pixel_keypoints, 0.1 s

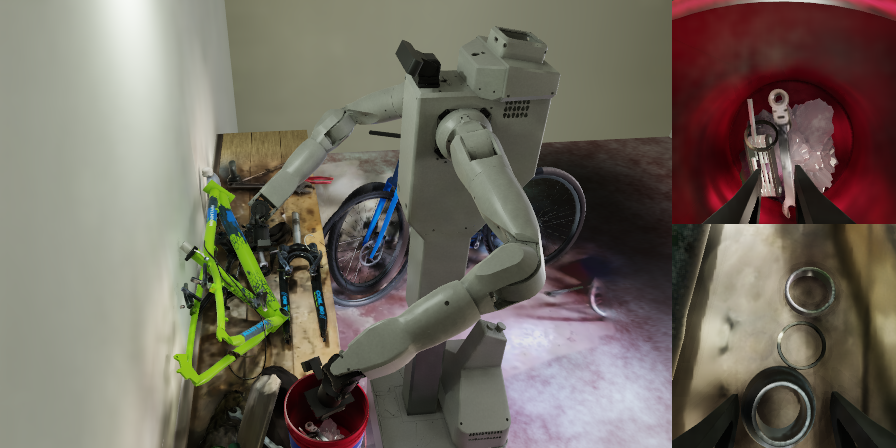R -258 158 2098, 6 100 -2, -98 6 -21, 56. L -36 455 1429, -23 64 74, 84 -24 48, 21. Camera 1332, 0 -83 -56

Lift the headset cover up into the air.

R426516500439565500415567499 L497734499496761500479773498
